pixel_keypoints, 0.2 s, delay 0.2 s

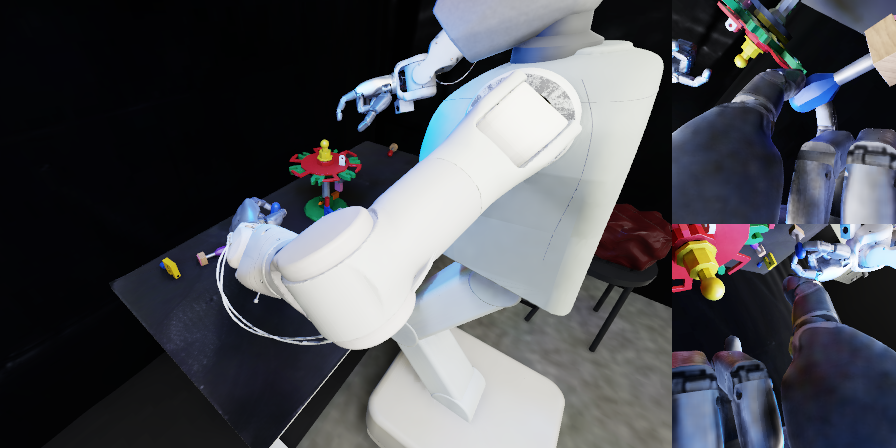R 46 -287 884, -47 86 19, 76 51 -41, 61, tips -54 -59 203, -53 -133 204, -26 -75 100, -5 -78 93, 13 -85 83. L -155 -36 793, 39 -14 91, -90 -25 35, 19, tips -42 81 194, -42 110 195, -25 77 99, -4 79 94, 15 84 84. Camera 622, 0 -79 -62

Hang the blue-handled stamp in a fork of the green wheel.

R537291500504341502528359498t500500500i500500500m500500500l500500500 L445465598468438561474441570l500500500
